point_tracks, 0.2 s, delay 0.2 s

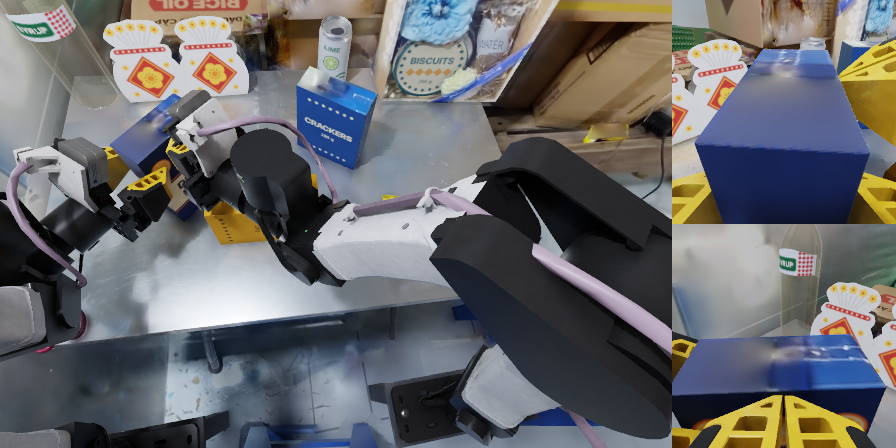R -201 -105 455, -80 -52 30, 60 -71 37, 0. L -258 -78 476, 49 -73 48, 86 48 -16, 50. Camera 551, 9 -41 -91
0: (248.4, 188.7, 0.419)
1: (175.2, 147.9, 0.451)
2: (187.0, 138.3, 0.459)
10: (69.5, 231.5, 0.419)
11: (165.4, 177.9, 0.470)
12: (125.6, 154.7, 0.482)

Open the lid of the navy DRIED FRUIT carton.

0: (245.1, 185.0, 0.416)
1: (170.8, 145.7, 0.448)
2: (182.6, 135.9, 0.455)
10: (70.6, 232.2, 0.420)
11: (165.4, 179.4, 0.472)
12: (131.7, 157.3, 0.480)
